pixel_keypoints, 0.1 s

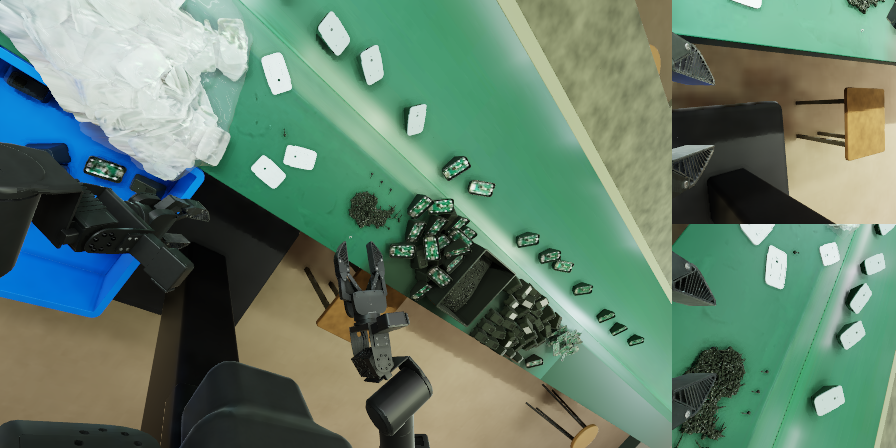R 52 48 749, -12 -93 35, 93 2 38, 63. L -276 7 635, 15 8 99, -65 76 4, 56. Camera 714, 35 36 -86

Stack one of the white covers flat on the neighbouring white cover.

R531610500505531498539531501 L331490501357521502384474501
